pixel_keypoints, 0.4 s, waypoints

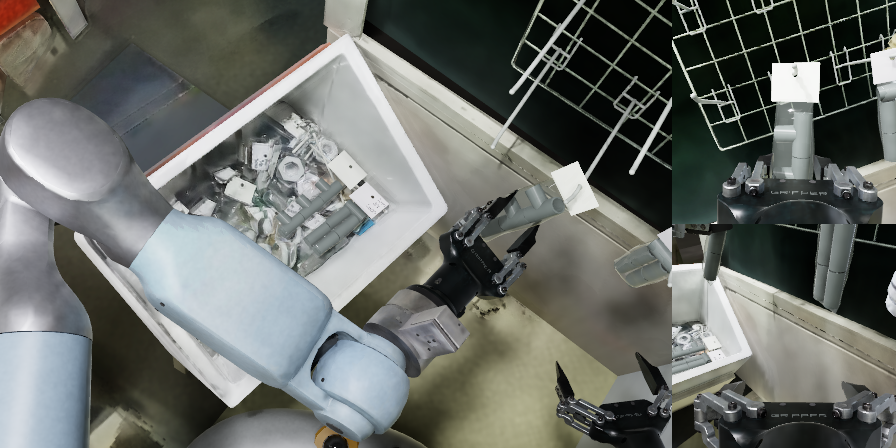R 334 171 932, -11 -63 77, 99 -10 5, 104. L 219 -17 846, 66 -60 45, 63 77 10, 43. Camera 1520, 0 -26 -96

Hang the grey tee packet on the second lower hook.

L637575510698483506688465512
